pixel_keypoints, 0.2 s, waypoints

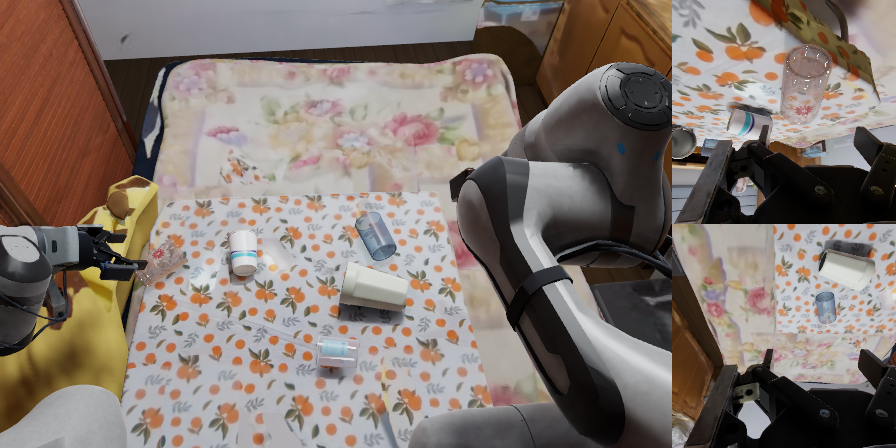R 232 -41 749, -6 20 98, -100 5 -7, 88. L -420 58 1044, 53 5 84, -67 -58 46, 88. Camera 958, 0 -62 -78

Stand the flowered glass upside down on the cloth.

L251545510292522510317569510
